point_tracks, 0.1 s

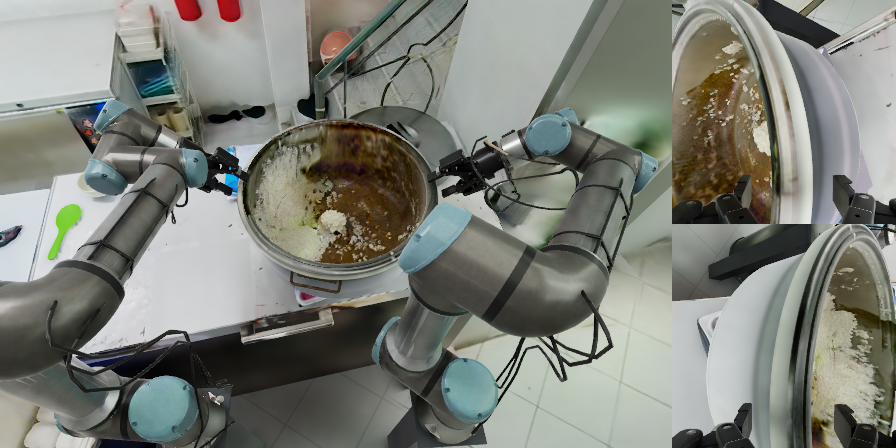R 251 -95 1008, -77 36 52, -63 -44 -63, 70. L -243 -98 1005, 72 40 57, -70 40 60, 70. Camera 1081, 1 -57 -82
0: (483.6, 164.9, 0.945)
1: (445.5, 194.7, 1.036)
2: (428.2, 176.5, 0.979)
10: (193.7, 161.1, 0.937)
11: (228.3, 192.8, 1.032)
12: (248.4, 176.1, 0.978)

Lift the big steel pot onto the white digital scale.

0: (516.9, 149.8, 0.904)
1: (474.2, 182.3, 0.995)
2: (457.9, 162.5, 0.938)
10: (161.3, 144.1, 0.892)
11: (200.8, 178.8, 0.987)
12: (220.1, 160.5, 0.933)
